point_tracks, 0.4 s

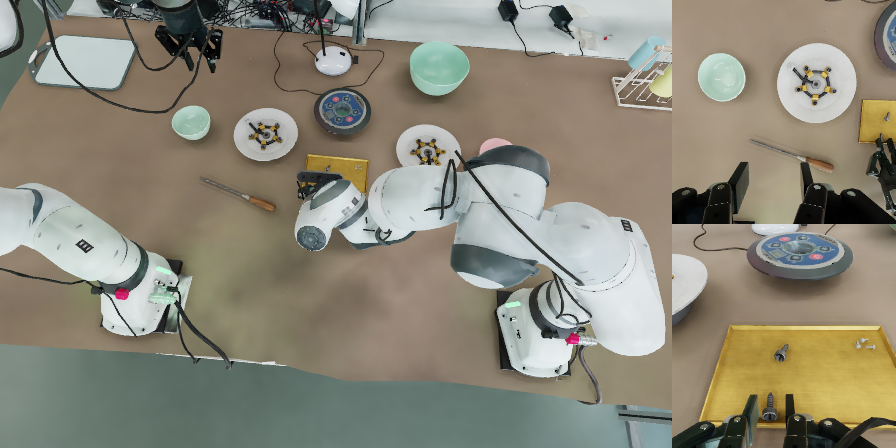R -40 -118 1166, 5 -44 90, 100 6 -2, 27. L -310 -365 875, -2 40 92, 100 7 -1, 46. Camera 1044, 1 -40 -92
0: (319.7, 200.3, 1.058)
1: (315.4, 185.0, 1.166)
2: (330.6, 186.0, 1.165)
10: (183.3, 19.5, 0.764)
11: (215.9, 66.8, 0.874)
12: (187.5, 64.9, 0.875)

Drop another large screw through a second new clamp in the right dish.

0: (319.0, 200.6, 1.060)
1: (315.0, 185.2, 1.168)
2: (329.2, 186.1, 1.167)
10: (183.3, 19.4, 0.764)
11: (215.8, 66.8, 0.874)
12: (187.6, 64.9, 0.875)
